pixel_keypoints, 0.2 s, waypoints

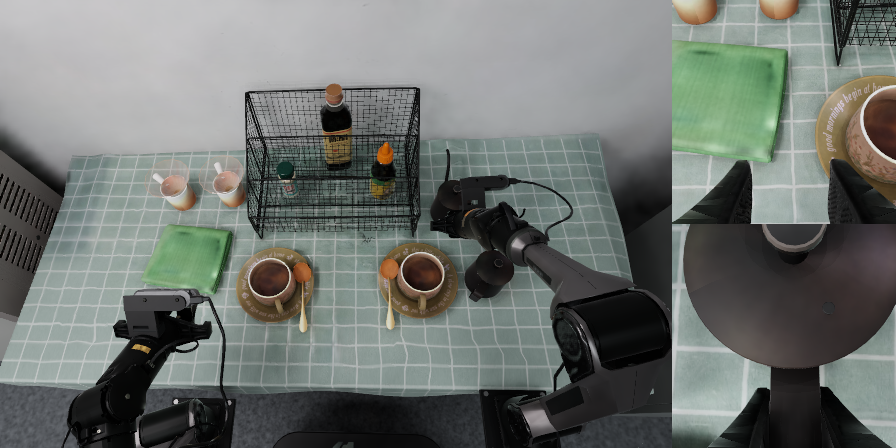R 260 -3 882, 1 -2 100, 100 -6 -2, 17. L -260 133 694, 5 -38 92, 100 1 -6, 30. Camera 873, -5 -43 -90

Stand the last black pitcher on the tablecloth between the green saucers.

R643492473619493477628492477 L313688499361619500332617499
